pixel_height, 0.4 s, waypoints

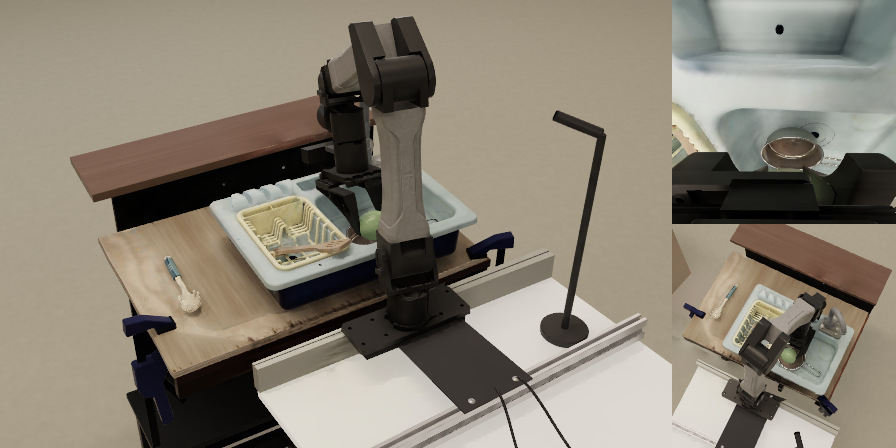R 58 833 1211, 10 96 -27, 86 5 51, 49. Camera 911, 0 57 82, 100 0 0

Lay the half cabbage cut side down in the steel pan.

R375233057502501496487
